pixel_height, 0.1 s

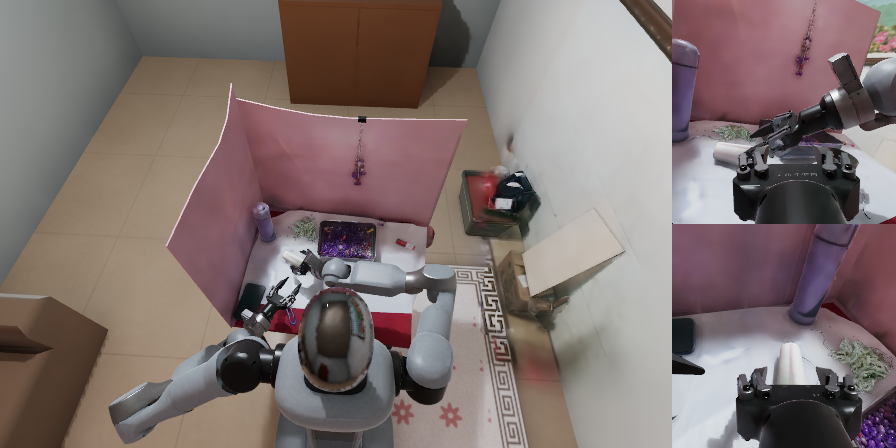R -166 1327 698, -57 63 53, 54 -21 82, 69. L -159 1267 570, 54 10 83, 82 -26 -50, 63. Camera 1381, 0 83 55, 100 0 0

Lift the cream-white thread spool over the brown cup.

R296261032500502500499 L294281114500500500498
